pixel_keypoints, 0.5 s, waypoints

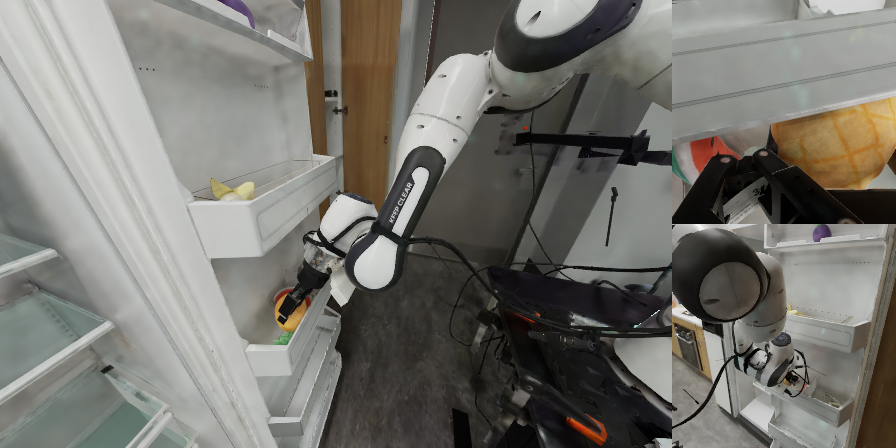R -118 228 550, -48 83 30, -32 16 -93, 74. Camera 521, -3 -89 -45

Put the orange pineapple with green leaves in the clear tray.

R488533427464572425450582496
